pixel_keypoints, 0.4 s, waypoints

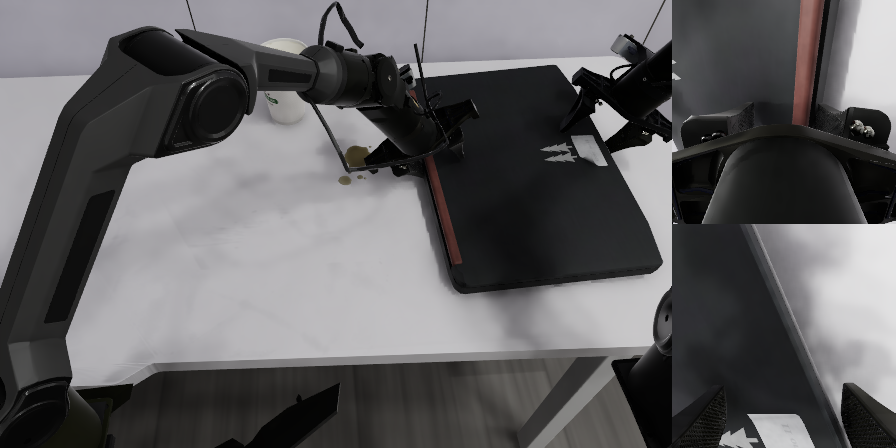R 371 -131 794, -37 47 80, 87 47 13, 65. L 151 -94 779, 54 32 78, -82 42 39, 54. Camera 593, -2 -62 -79

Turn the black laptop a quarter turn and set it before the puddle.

R807261463712328457755374462 L579316454595397458640360457
